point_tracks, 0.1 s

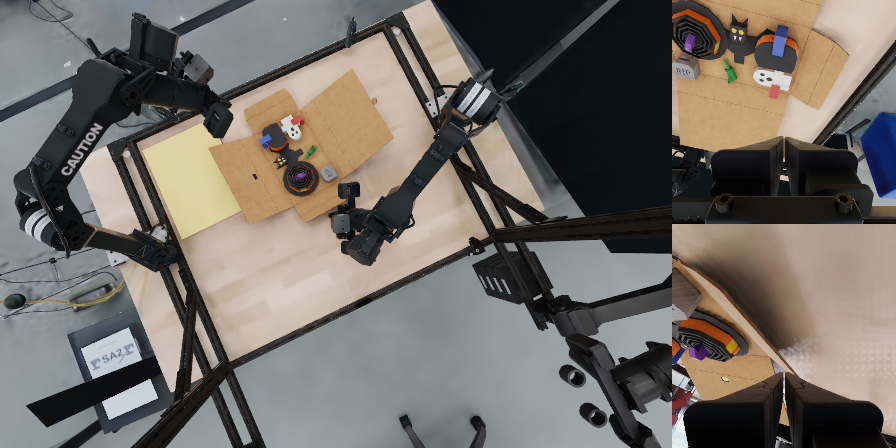R -9 -25 809, -67 -13 73, 6 97 22, 0. L -252 -274 666, 47 -19 86, -65 -73 19, 0. Camera 871, -1 -9 -100
0: (364.8, 220.3, 0.721)
1: (332.7, 211.7, 0.807)
2: (333.1, 218.7, 0.811)
10: (176.5, 94.7, 0.563)
11: (223.5, 101.8, 0.668)
12: (228.5, 107.5, 0.664)

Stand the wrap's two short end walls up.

0: (364.8, 220.4, 0.721)
1: (332.6, 211.7, 0.807)
2: (333.1, 218.7, 0.811)
10: (196.5, 81.1, 0.621)
11: (239.9, 92.1, 0.723)
12: (243.9, 97.5, 0.718)
